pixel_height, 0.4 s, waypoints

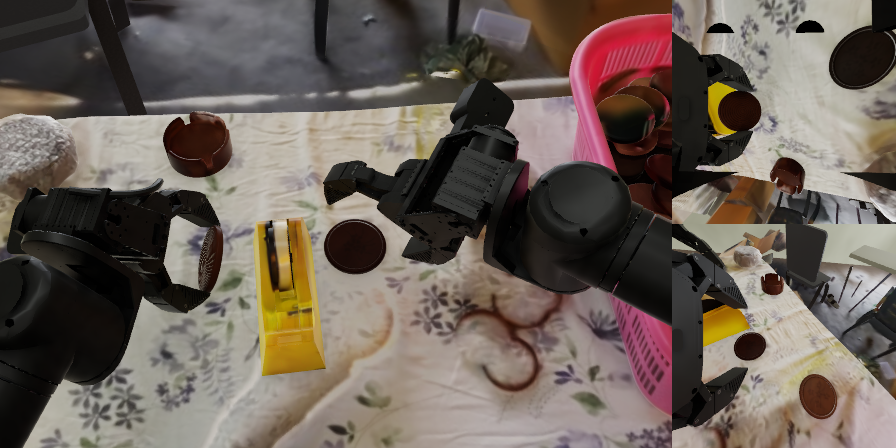R 36 711 450, -39 85 37, 79 51 -33, 108. L -157 726 408, 34 90 28, 11 -33 94, 79. Camera 775, 0 85 53, 100 0 0

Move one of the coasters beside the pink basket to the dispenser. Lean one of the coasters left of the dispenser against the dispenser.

R366224062518471491499 L212259047498499495485
